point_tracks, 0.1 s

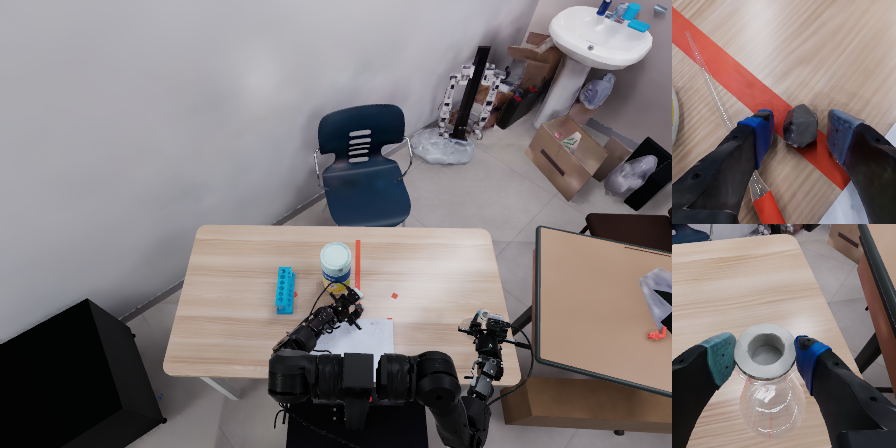R 471 288 1235, 25 -57 78, 97 19 -17, 37. L 79 297 1421, 60 -3 80, 61 66 -44, 33. Camera 1369, -2 -54 -84
0: (487.9, 347.1, 1.141)
1: (476.5, 313.8, 1.240)
2: (495.3, 318.0, 1.230)
10: (337.9, 313.1, 1.325)
11: (362.5, 311.7, 1.409)
12: (353.1, 300.7, 1.432)

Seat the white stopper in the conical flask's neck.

0: (487.3, 347.5, 1.147)
1: (477.3, 314.4, 1.245)
2: (493.5, 318.0, 1.236)
10: (337.9, 313.1, 1.325)
11: (362.4, 311.6, 1.409)
12: (353.3, 300.8, 1.432)
